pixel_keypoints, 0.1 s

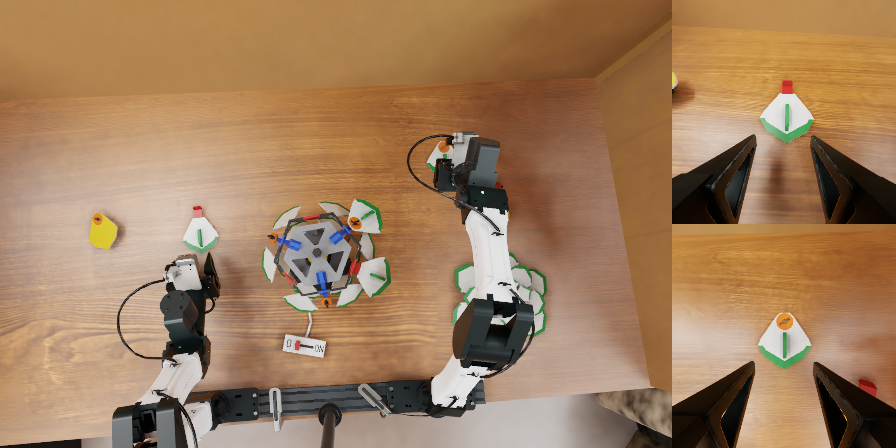R 271 -134 1068, -1 -39 92, 100 0 1, 60. L -323 83 1064, -12 -77 63, 99 -14 3, 56. Camera 1115, 1 -12 -99

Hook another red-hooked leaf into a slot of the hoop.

R630437500597414500634414500 L357621497378548496343555495
